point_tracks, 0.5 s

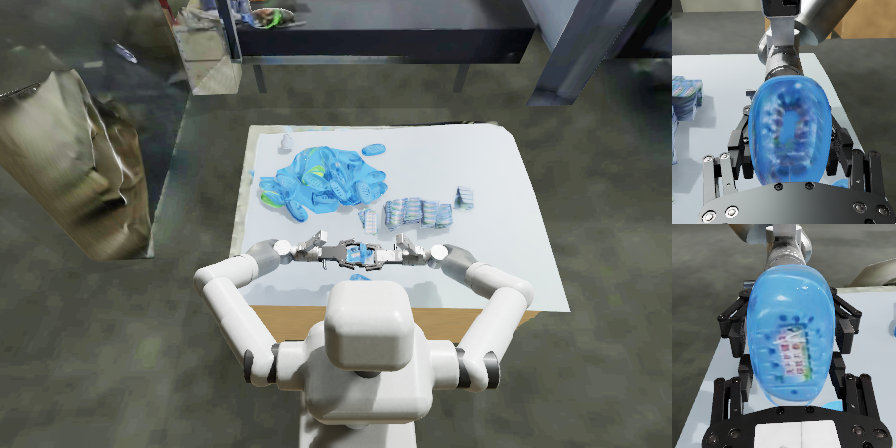R 95 114 1289, -100 -1 3, 2 -86 52, 60. L 75 102 1270, 100 0 -3, -2 86 -51, 69. Camera 1298, -2 -51 -86
0: (397.9, 257.2, 1.285)
1: (363.4, 267.3, 1.268)
2: (363.1, 246.7, 1.309)
10: (322.8, 253.5, 1.273)
11: (358.0, 265.7, 1.247)
12: (357.6, 242.3, 1.293)

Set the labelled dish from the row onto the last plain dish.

0: (403.2, 252.0, 1.263)
1: (370.1, 267.0, 1.282)
2: (368.6, 249.1, 1.316)
10: (294.6, 255.2, 1.260)
11: (331.3, 263.6, 1.249)
12: (328.1, 240.5, 1.295)
